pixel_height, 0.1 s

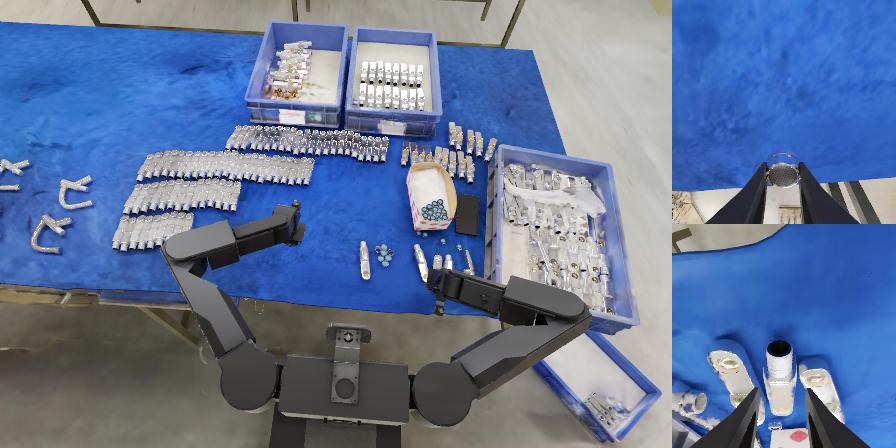R 354 1165 471, 7 95 30, -97 0 23, 33. L -140 1093 586, 0 100 0, 98 0 -22, 22. Camera 1220, 1 86 52, 100 -1 0

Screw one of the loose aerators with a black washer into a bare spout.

R436288030511499497499 L291244125499500500489
